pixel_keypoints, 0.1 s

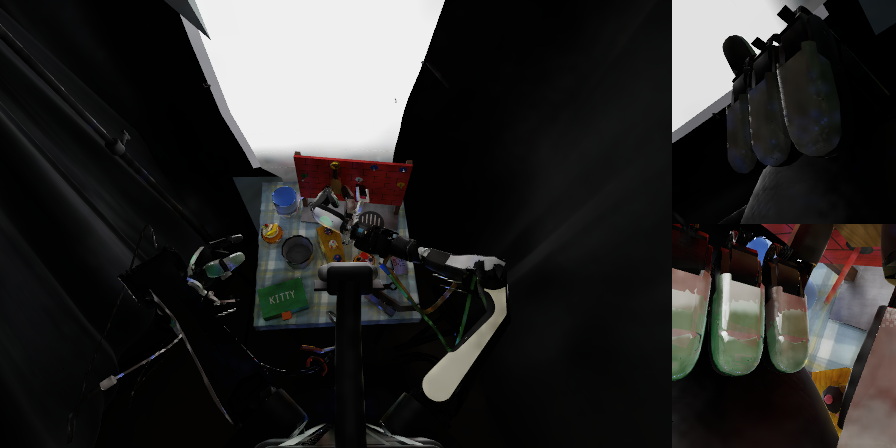R 0 -105 1079, 5 -51 86, 100 5 -3, 29, tips 49 104 68, 59 57 79, 27 85 -5, 45 78 -12, 57 81 -32. L -262 67 966, 64 -74 -20, -27 -46 84, 73, tips 33 -123 75, 38 -26 84, 18 -76 6, 34 -76 -8, 48 -75 -21. Camera 1076, -1 -47 -88

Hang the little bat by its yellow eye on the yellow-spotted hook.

R499478493497450493504450494t500500500 L379583500403523504405552496t500501500
